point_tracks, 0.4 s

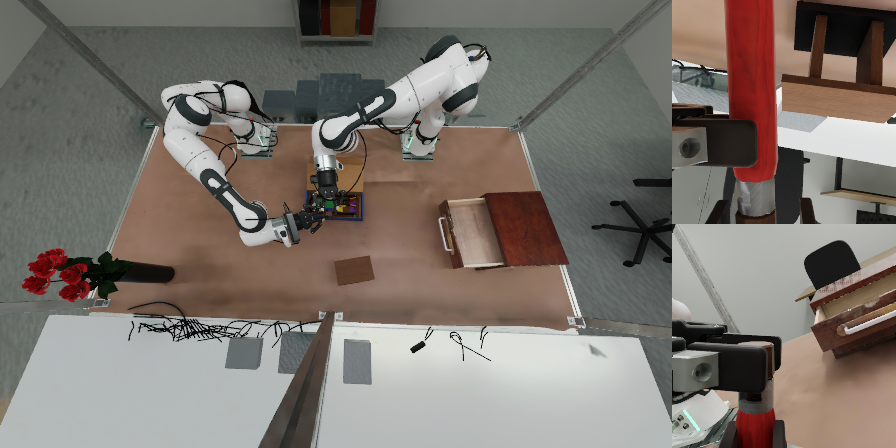R -43 -45 856, 94 -29 15, 26 95 18, 22. L -23 -43 813, 10 98 17, 98 -13 18, 41. Camera 1063, -1 -31 -95
0: (299.2, 221.6, 0.838)
1: (324.7, 209.0, 0.852)
2: (327.3, 218.2, 0.860)
10: (327.4, 184.0, 0.793)
11: (337.6, 212.7, 0.818)
12: (323.0, 214.4, 0.807)

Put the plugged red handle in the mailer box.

0: (299.4, 221.4, 0.841)
1: (325.5, 211.3, 0.858)
2: (326.7, 215.7, 0.862)
10: (327.1, 183.0, 0.791)
11: (337.3, 211.8, 0.817)
12: (322.6, 213.4, 0.805)
